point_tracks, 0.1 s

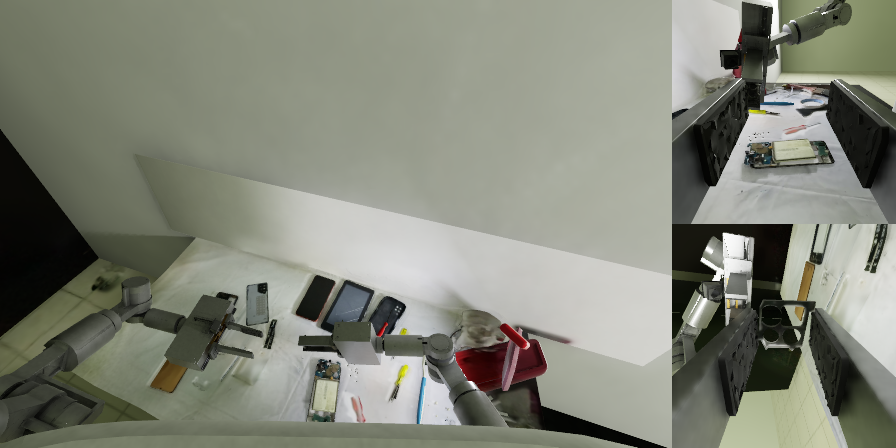R -73 294 786, -97 7 24, 24 63 74, 29. L -197 283 757, 97 18 -16, -24 67 -70, 44. Base. Camera 904, 1 -73 -69
0: (354.2, 344.5, 0.757)
1: (303.2, 340.0, 0.768)
2: (309.3, 347.0, 0.805)
10: (207.0, 331.8, 0.777)
11: (246.9, 356.7, 0.735)
12: (258.4, 331.3, 0.780)
base: (0.000, 0.000, 0.000)

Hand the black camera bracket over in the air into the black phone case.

0: (365.2, 328.6, 0.773)
1: (319.0, 335.0, 0.804)
2: (322.6, 336.6, 0.820)
10: (195.6, 333.0, 0.763)
11: (235.7, 358.4, 0.721)
12: (248.0, 332.6, 0.765)
base: (0.000, 0.000, -0.002)
